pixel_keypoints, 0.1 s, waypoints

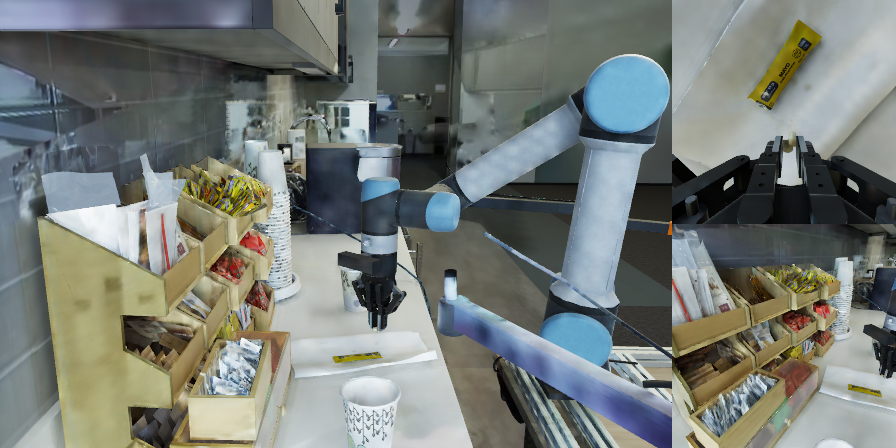R 89 204 1207, 0 97 23, -74 -16 66, 13. Camera 542, 0 -97 -23

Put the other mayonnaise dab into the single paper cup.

R542558499546640501535635497
